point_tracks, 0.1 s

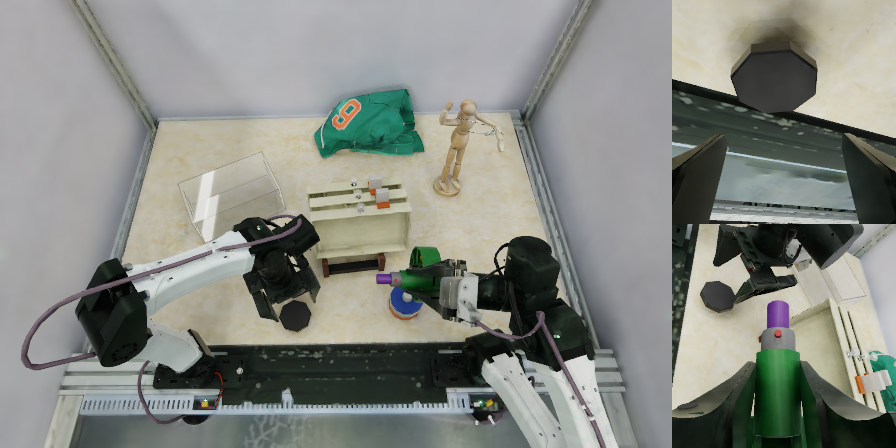R 132 100 716, -96 -5 28, 4 -100 -4, 32. L -95 178 896, 8 49 87, 89 -43 16, 84. Camera 952, -3 -50 -87
0: (483.7, 287.6, 0.683)
1: (410.6, 295.9, 0.717)
2: (412.0, 266.5, 0.715)
10: (282.1, 285.7, 0.792)
11: (314.0, 294.3, 0.905)
12: (271.3, 316.1, 0.888)

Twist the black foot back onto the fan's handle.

0: (483.8, 287.4, 0.683)
1: (411.1, 286.7, 0.716)
2: (411.7, 275.4, 0.715)
10: (283.0, 287.7, 0.808)
11: (310.7, 296.4, 0.924)
12: (269.1, 319.6, 0.899)
